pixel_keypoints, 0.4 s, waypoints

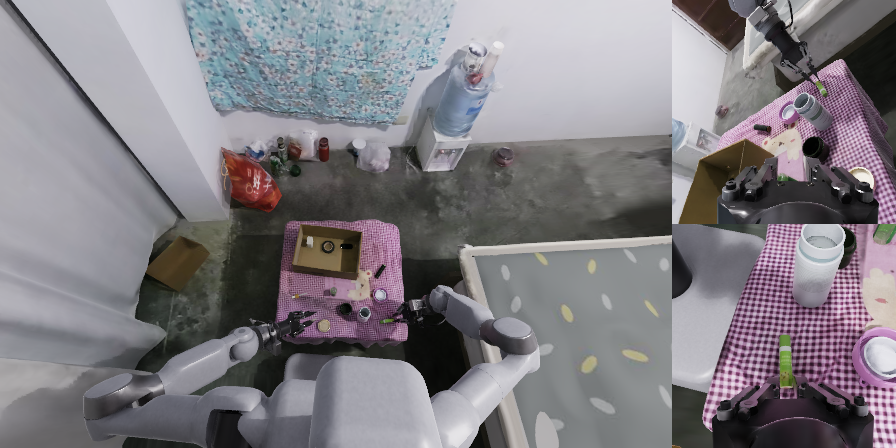R 249 421 1399, -51 48 72, -19 -88 44, 14. L -82 352 1213, 73 -10 68, -7 97 22, 28. Camera 1446, 2 -46 -89

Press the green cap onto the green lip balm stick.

R574631500557650498555635502 L453652500478648501479627499
